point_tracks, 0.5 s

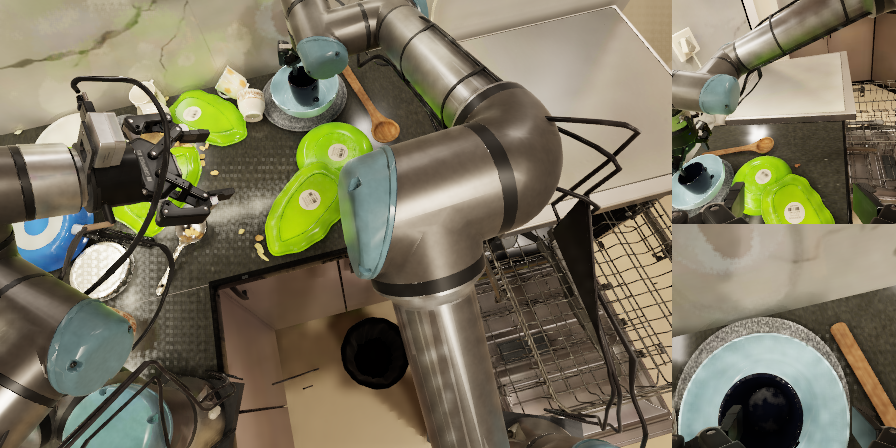R -50 -366 904, 4 12 99, 100 -2 -4, 88. L -161 -83 526, 69 -19 69, 42 89 -18, 88. Camera 771, -6 -41 -91
0: (309.3, 40.1, 0.785)
1: (292.7, 71.3, 0.906)
2: (337.6, 69.7, 0.902)
10: (126.5, 172.8, 0.442)
11: (234.3, 198.2, 0.516)
12: (205.7, 131.4, 0.535)

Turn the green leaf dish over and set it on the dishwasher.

0: (309.4, 39.3, 0.783)
1: (292.5, 70.4, 0.904)
2: (337.6, 68.9, 0.900)
10: (126.4, 172.7, 0.442)
11: (234.3, 198.2, 0.516)
12: (205.6, 131.4, 0.535)
